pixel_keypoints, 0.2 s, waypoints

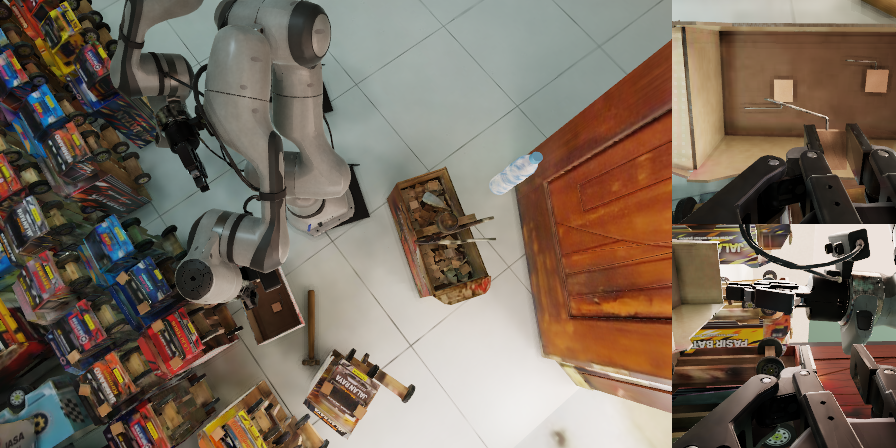R -332 -97 952, 44 87 -24, -2 -25 -97, 29. L -218 153 990, 7 18 98, 42 89 -19, 22. Camera 1229, 1 -21 -98

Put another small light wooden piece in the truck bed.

R350383500371448504363435496 L405588538421595535418584531
